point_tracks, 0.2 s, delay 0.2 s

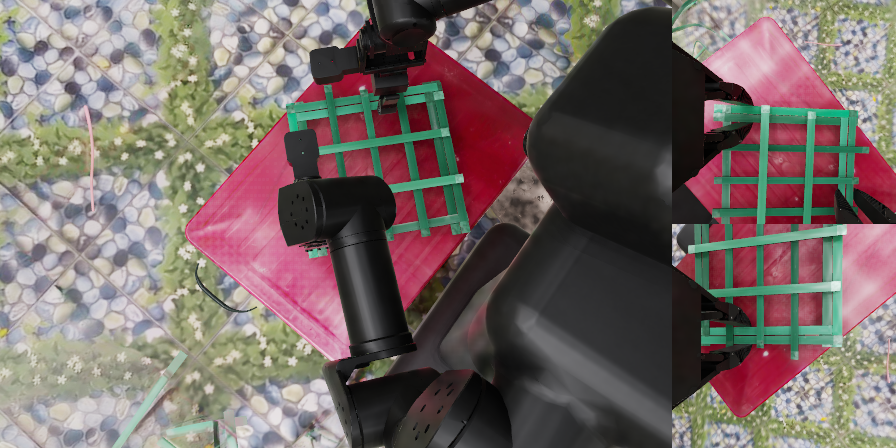R 83 -223 1318, 0 23 97, -16 -96 23, 32. L -39 -4 1265, -3 6 100, 99 -16 4, 30. Camera 1278, 0 -23 -97
0: (387.5, 67.7, 1.202)
1: (385.5, 110.8, 1.312)
2: (380.4, 83.9, 1.324)
10: (313.1, 216.7, 1.145)
11: (327.8, 219.4, 1.266)
12: (298.4, 224.0, 1.264)

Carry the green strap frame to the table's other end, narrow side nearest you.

0: (377.7, 49.0, 1.208)
1: (379.4, 89.3, 1.321)
2: (368.7, 70.8, 1.329)
10: (358.9, 212.7, 1.147)
11: (361.5, 213.5, 1.268)
12: (341.0, 223.9, 1.264)
